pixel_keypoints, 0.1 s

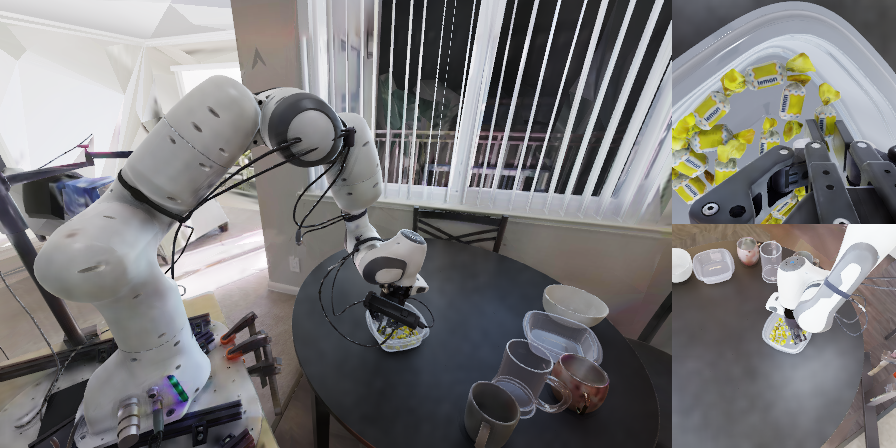R 143 327 843, -15 87 48, -87 -34 35, 14. Camera 663, -1 -91 -41

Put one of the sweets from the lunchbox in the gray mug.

R554602471548649474542644469
